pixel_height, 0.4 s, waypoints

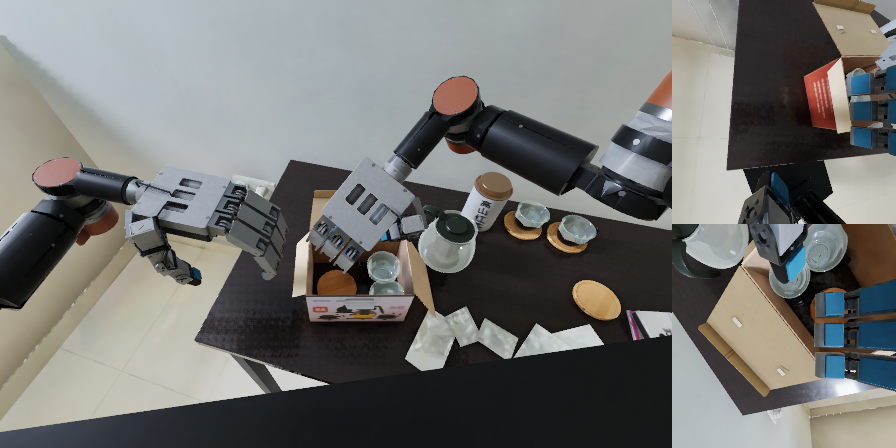R 67 517 363, 13 83 54, 95 -25 16, 25, tips -99 -66 135, -94 -103 131, -67 -118 126, -43 -136 124. L -204 492 287, 1 100 -2, 94 0 34, 97, tips -102 49 143, -130 164 143, -102 180 142, -70 190 140. Base. Head -8 52. Camera 682, 0 79 61, 100 0 0

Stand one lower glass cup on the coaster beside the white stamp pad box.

R368245147500500500494t500498498i504507495m504506495r504507495 L221267190500501500503t500500500i501498500m500499500r500499500 B500500500 E501500
